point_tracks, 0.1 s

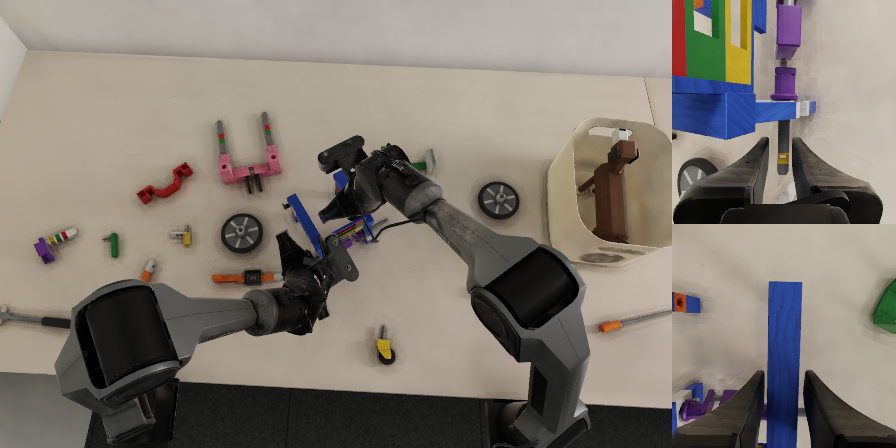R 37 -35 877, -12 17 98, 87 -46 19, 27. L -56 72 873, -3 -19 98, 44 88 18, 17. Camera 878, 0 -37 -93
0: (368.7, 188.4, 0.759)
1: (345.1, 210.3, 0.872)
2: (367.6, 198.6, 0.881)
10: (302.9, 284.4, 0.756)
11: (309.7, 272.5, 0.877)
12: (300.6, 254.9, 0.870)

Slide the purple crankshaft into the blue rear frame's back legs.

0: (368.3, 185.6, 0.755)
1: (343.8, 206.4, 0.868)
2: (365.8, 195.0, 0.876)
10: (302.8, 284.5, 0.756)
11: (309.7, 272.5, 0.877)
12: (300.6, 255.0, 0.870)
